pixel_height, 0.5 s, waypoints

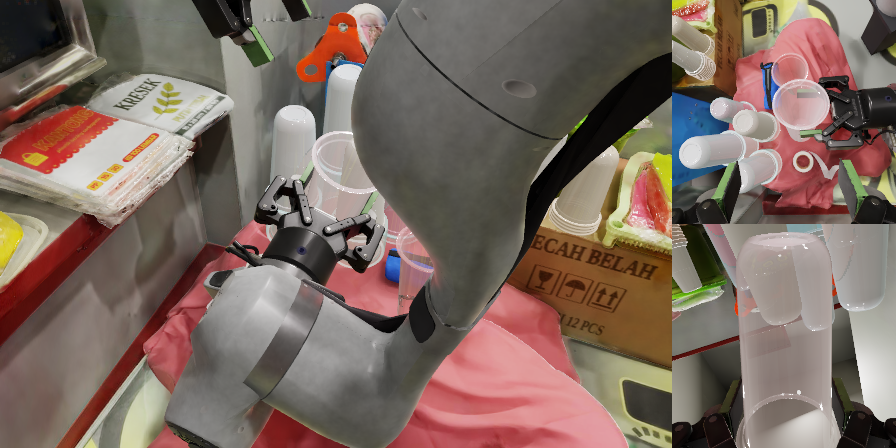R 20 423 530, 35 -6 94, -90 -28 32, 78. L -45 249 555, 50 86 -7, -37 14 -92, 87. Camera 668, 2 68 73, 100 -3 0

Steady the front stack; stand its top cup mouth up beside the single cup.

R342248154482501472499 L286039419500500500501
